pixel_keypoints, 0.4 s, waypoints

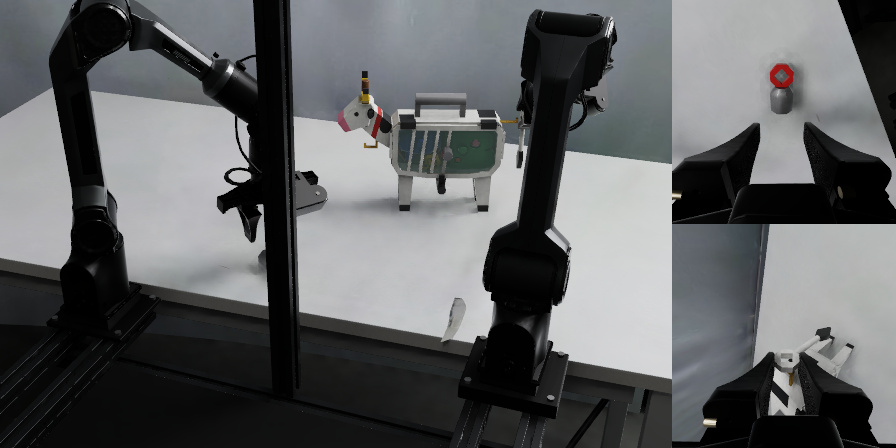R 321 -183 1494, -19 27 94, 2 96 -27, 25. L -109 6 1370, -13 77 63, -83 26 -49, 45. Camera 740, 0 -87 -49

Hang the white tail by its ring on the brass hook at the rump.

R716297499686333497687349501 L436411500410514499449496500
